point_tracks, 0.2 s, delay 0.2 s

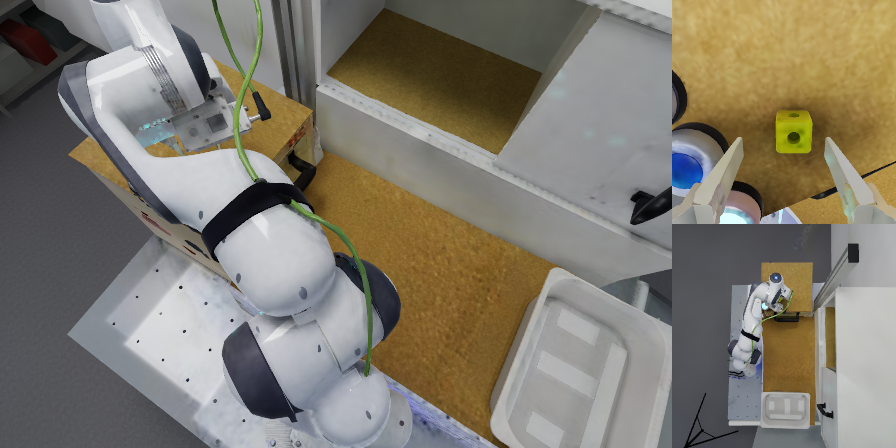R -282 -154 761, -1 42 91, 86 -45 22, 65. Camera 926, 1 -44 -90
0: (179.9, 109.9, 0.652)
1: (181.7, 158.8, 0.751)
2: (220.4, 142.2, 0.770)

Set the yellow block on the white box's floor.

0: (182.3, 109.6, 0.653)
1: (184.1, 159.0, 0.751)
2: (222.8, 142.2, 0.771)
